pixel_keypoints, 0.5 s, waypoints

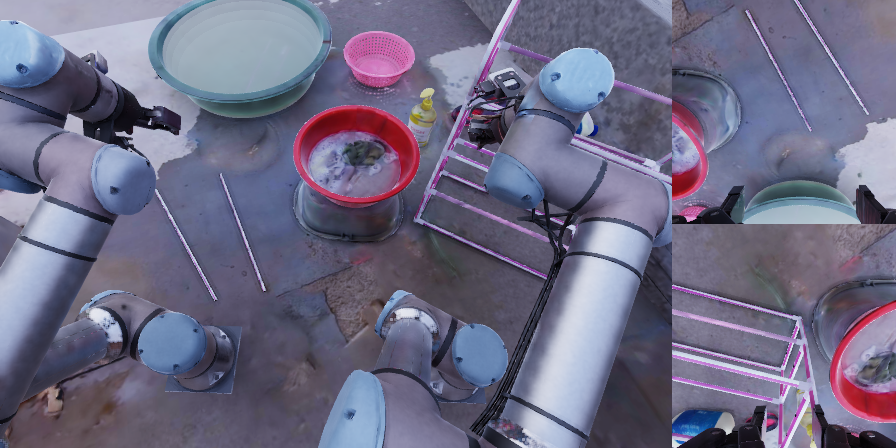R 322 -164 737, 10 3 99, -97 -22 10, 40. L -366 -191 720, 2 1 100, -100 -4 2, 88. Camera 1128, 2 -48 -88

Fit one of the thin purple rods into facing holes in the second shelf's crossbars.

R545359655563404615548380629
